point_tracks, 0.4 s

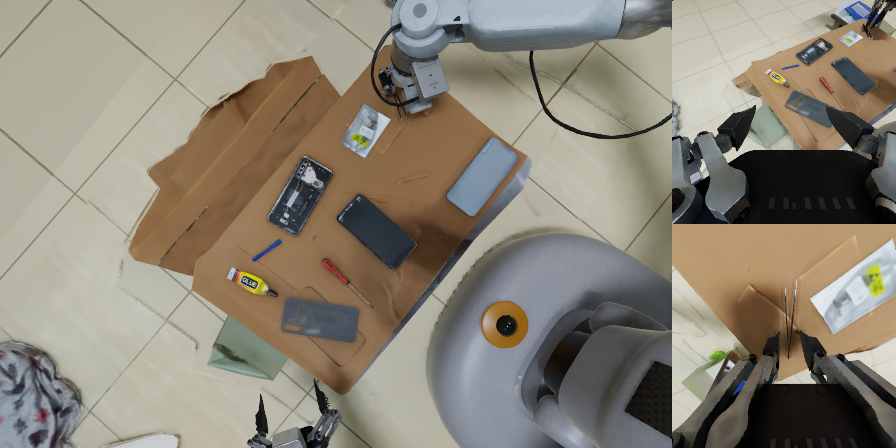R 126 -273 962, 0 6 100, -94 34 -3, 27. L -83 280 788, -23 -65 72, 95 -32 2, 92. Camera 966, 0 -6 -100
0: (405.5, 70.3, 0.842)
1: (407.2, 89.4, 0.963)
2: (386.0, 96.9, 0.961)
10: (299.8, 459.6, 0.701)
11: (318.6, 377.4, 0.789)
12: (256.3, 398.8, 0.787)

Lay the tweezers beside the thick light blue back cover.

0: (405.1, 73.0, 0.852)
1: (406.9, 91.5, 0.973)
2: (386.2, 98.9, 0.972)
10: (299.9, 459.5, 0.701)
11: (318.6, 377.3, 0.789)
12: (256.3, 398.7, 0.787)
